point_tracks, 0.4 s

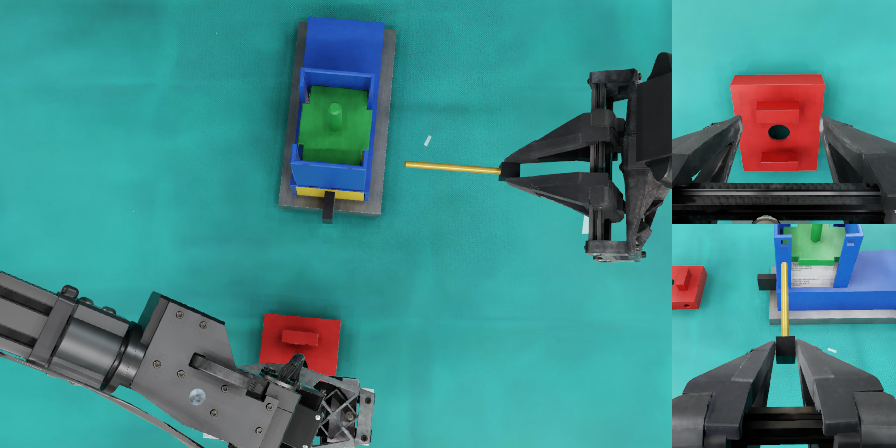R 159 -46 685, -88 1 48, 9 -98 19, 13. L -44 164 725, 1 18 98, -99 -10 3, 55. Camera 800, -1 -19 -98
0: (669.9, 163.8, 0.627)
1: (518.9, 189.3, 0.682)
2: (520.8, 152.0, 0.688)
10: (277.2, 409.0, 0.607)
11: (247.4, 398.5, 0.726)
12: (329.0, 407.6, 0.724)

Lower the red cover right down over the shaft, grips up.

0: (669.9, 163.8, 0.627)
1: (519.3, 181.7, 0.683)
2: (520.4, 159.4, 0.687)
10: (278.5, 405.0, 0.608)
11: (247.9, 395.9, 0.727)
12: (330.7, 404.1, 0.725)
